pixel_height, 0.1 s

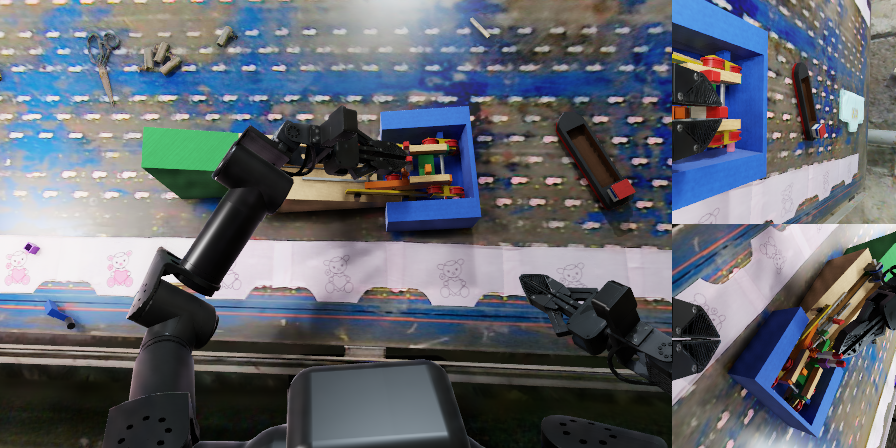R 277 901 111, -53 65 55, 72 0 69, 0. L 65 947 366, 86 51 4, 4 0 -100, 11. Camera 1102, -7 97 24, 100 7 0

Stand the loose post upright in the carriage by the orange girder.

R528283201 L401162149500500500489
